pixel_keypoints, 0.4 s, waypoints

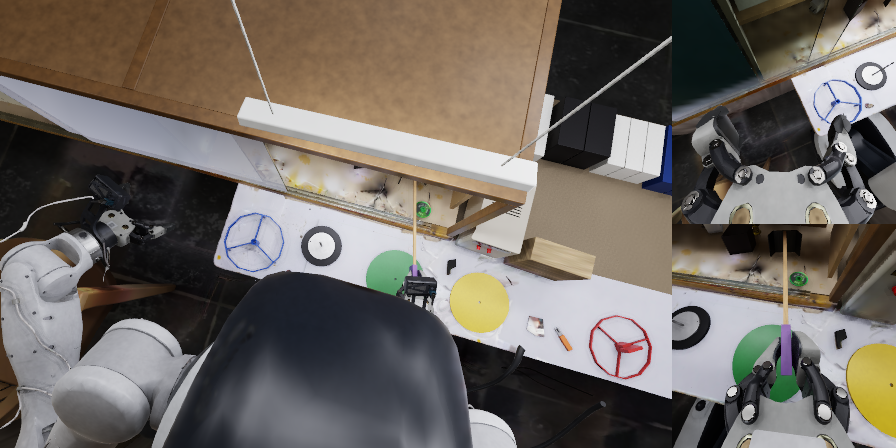R 200 129 946, 5 -78 62, 100 6 -1, 13. L -414 -40 833, 48 -52 70, 79 61 -9, 120. Camera 1027, 0 -18 -98

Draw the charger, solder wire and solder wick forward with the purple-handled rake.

R574567532564506522572506522
